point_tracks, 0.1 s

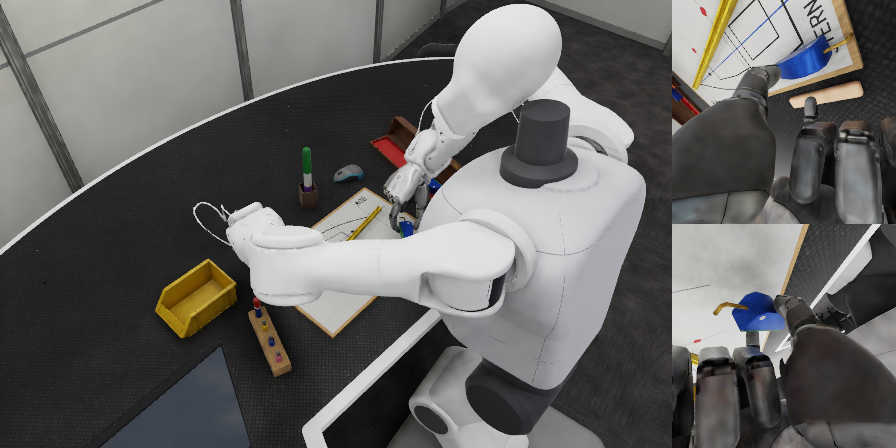R 192 10 1440, 9 93 34, 98 -15 14, 35, tips -54 -74 197, -51 -119 197, -28 -79 95, -8 -80 88, 11 -87 81. L -167 74 1368, 36 64 68, -78 -19 60, 42, tips -52 74 192, -51 126 193, -26 85 90, -5 87 85, 13 92 75. Camera 1111, 0 -69 -73
0: (404.8, 185.0, 1.398)
1: (397.2, 229.1, 1.436)
2: (416.7, 226.0, 1.444)
3: (-0.054, -0.074, 0.197)
4: (-0.051, -0.119, 0.197)
5: (-0.028, -0.079, 0.095)
6: (-0.008, -0.080, 0.088)
7: (0.011, -0.087, 0.081)
10: (249.5, 222.9, 1.287)
11: (262.9, 250.2, 1.387)
12: (280.0, 255.7, 1.350)
13: (-0.052, 0.074, 0.192)
14: (-0.051, 0.126, 0.193)
15: (-0.026, 0.085, 0.090)
16: (-0.005, 0.087, 0.085)
17: (0.013, 0.092, 0.075)

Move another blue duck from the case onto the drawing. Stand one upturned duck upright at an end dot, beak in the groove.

0: (404.7, 185.0, 1.398)
1: (399.5, 228.7, 1.436)
2: (414.4, 226.3, 1.442)
10: (260.2, 219.3, 1.270)
11: (263.2, 246.0, 1.373)
12: (282.2, 255.3, 1.342)
